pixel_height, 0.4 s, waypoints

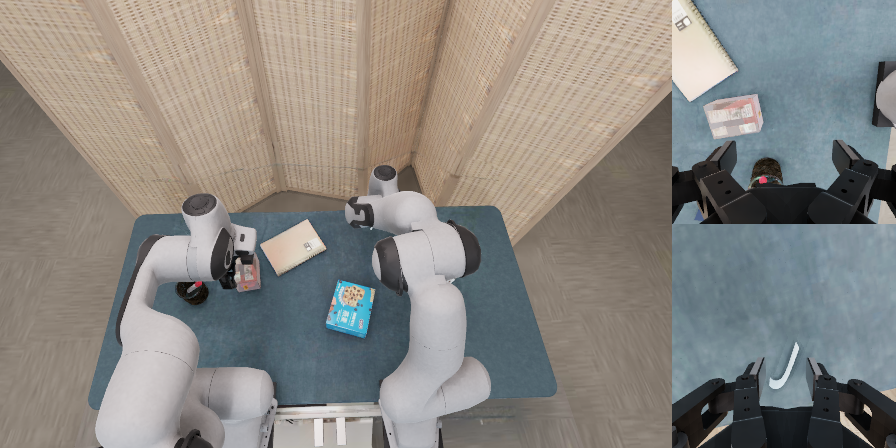R 158 1197 705, 2 100 6, -97 0 23, 38. L -279 953 401, -1 100 -3, 1 -3 -100, 85. Camera 1268, 0 86 50, 100 0 0

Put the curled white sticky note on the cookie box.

R374222039503517499500
